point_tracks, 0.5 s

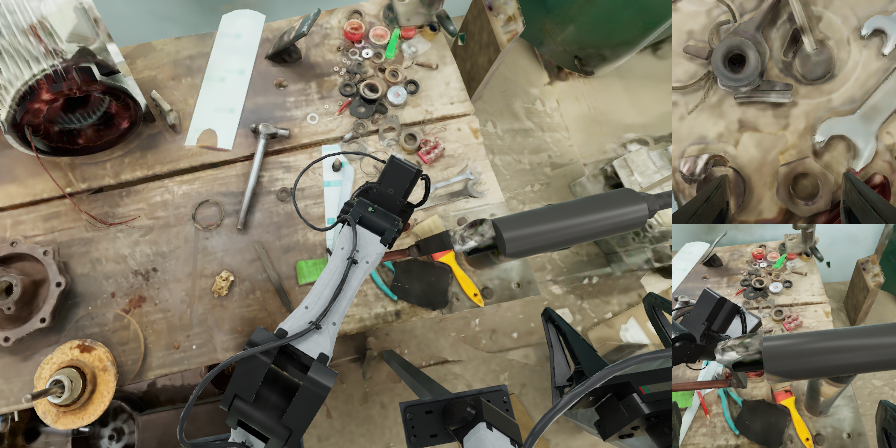R 246 83 331, -13 -68 72, 99 -13 6, 98. L 101 -40 744, 21 -18 96, 88 46 -11, 56. Camera 757, 0 -23 -97
0: (726.6, 469.6, 0.244)
1: (544.4, 325.2, 0.327)
2: (666.7, 306.5, 0.334)
10: (379.9, 213.2, 0.628)
11: (402.3, 213.0, 0.740)
12: (369.1, 196.1, 0.748)

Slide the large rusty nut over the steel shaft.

0: (726.6, 469.6, 0.244)
1: (544.2, 325.2, 0.327)
2: (666.7, 306.4, 0.334)
10: (381.8, 223.3, 0.647)
11: (400.1, 220.7, 0.760)
12: (373.9, 207.0, 0.766)
